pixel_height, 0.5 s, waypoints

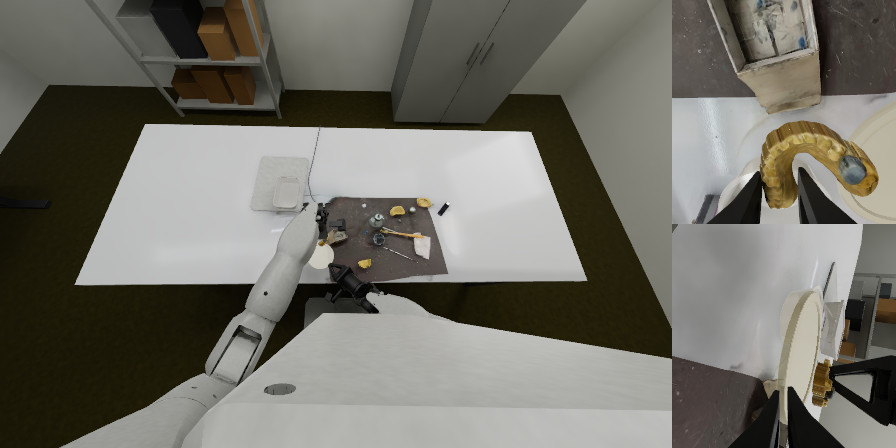R -15 823 132, -67 42 62, -31 -91 28, 5. L -66 817 262, 0 100 -1, 5 -1 -100, 21. Base. Head 0 69. Camera 893, 0 94 35, 100 0 0

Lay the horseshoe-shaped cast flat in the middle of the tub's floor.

R332266070500500501495 L309231080501505499491 B500500500
